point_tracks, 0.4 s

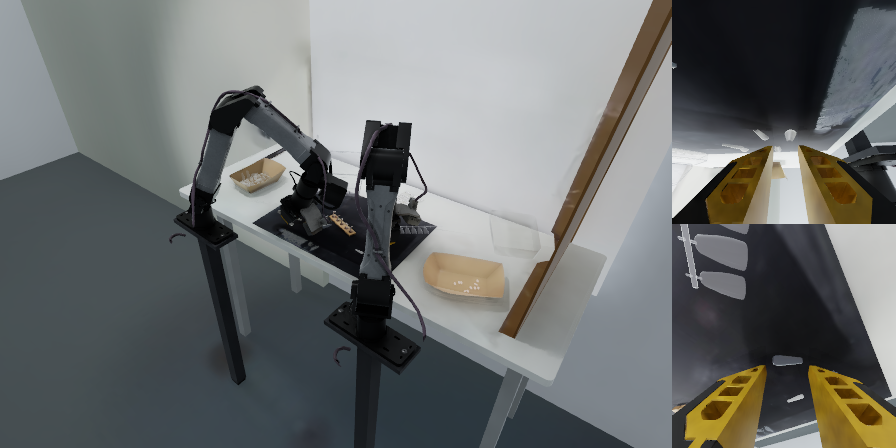R 132 38 1234, 0 83 56, 26 54 -80, 41. L -127 -22 1311, -33 51 80, -70 43 -57, 23. Camera 777, -1 -81 -58
0: (386.1, 201.0, 1.167)
1: (379.5, 231.6, 1.259)
2: (386.9, 244.0, 1.210)
10: (304.2, 193.9, 1.216)
11: (287.8, 219.9, 1.299)
12: (298.8, 213.6, 1.324)

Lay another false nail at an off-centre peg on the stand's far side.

0: (386.1, 201.0, 1.167)
1: (379.4, 231.6, 1.259)
2: (387.0, 244.1, 1.210)
10: (303.7, 196.6, 1.221)
11: (286.2, 221.8, 1.303)
12: (297.5, 215.6, 1.329)
